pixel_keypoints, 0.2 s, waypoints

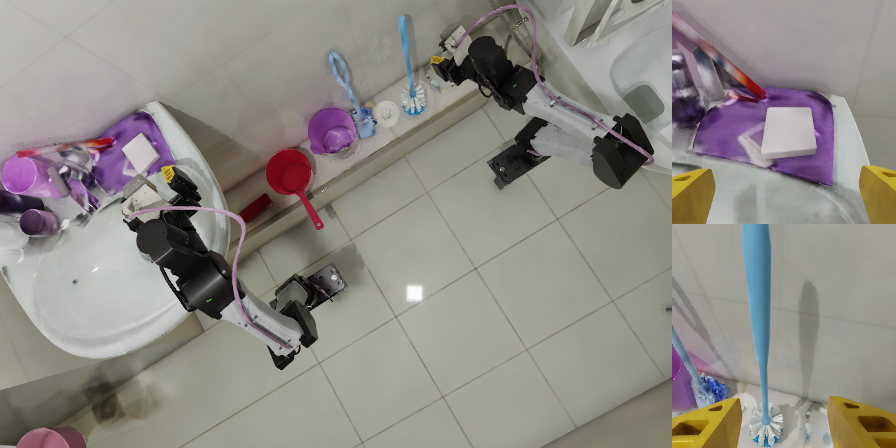R 258 -415 1259, -55 -54 64, 68 -73 -4, 44. L -339 -68 957, -55 -71 44, 76 -64 -7, 73. Camera 1665, -16 -9 -98

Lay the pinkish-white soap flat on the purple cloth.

R642270500596261500616227500 L343511501336416503297468503
